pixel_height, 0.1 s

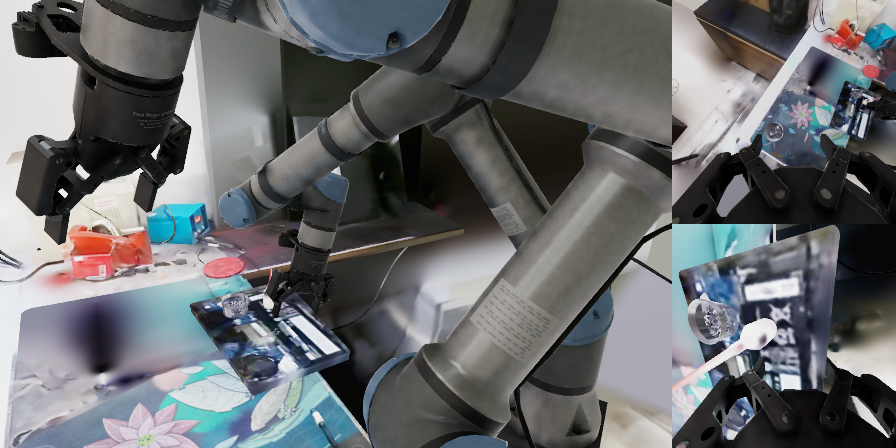R -92 594 948, -27 95 -14, 84 31 45, 86. L -223 176 448, -41 88 25, 52 0 85, 88. Camera 596, 0 37 93, 100 0 0

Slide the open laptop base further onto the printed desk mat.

R289319002500500500499
